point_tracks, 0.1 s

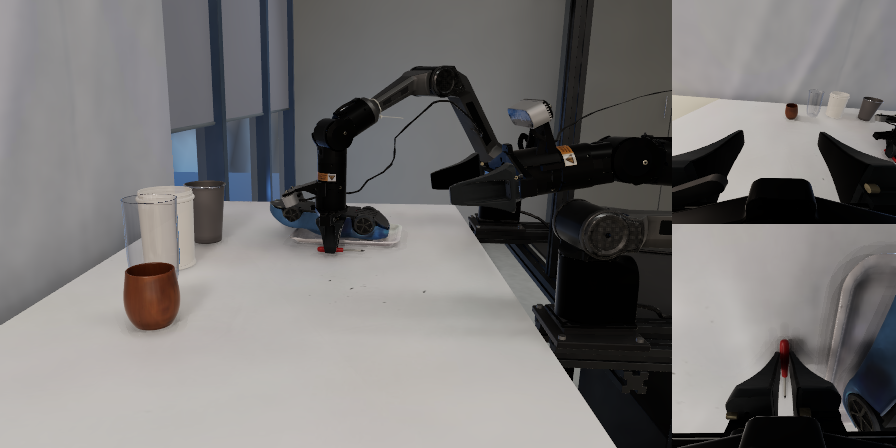R -11 43 1122, -1 97 25, 15 -25 96, 10. L 144 -49 705, -99 15 -1, -4 -23 97, 100. Camera 321, 0 -97 -23
0: (331.1, 186.6, 1.092)
1: (329.3, 247.6, 1.108)
2: (331.7, 243.3, 1.136)
10: (543.8, 171.1, 0.706)
11: (439.6, 178.5, 0.763)
12: (462.7, 193.6, 0.647)

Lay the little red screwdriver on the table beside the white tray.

0: (331.1, 186.6, 1.092)
1: (328.6, 248.7, 1.100)
2: (332.3, 242.3, 1.144)
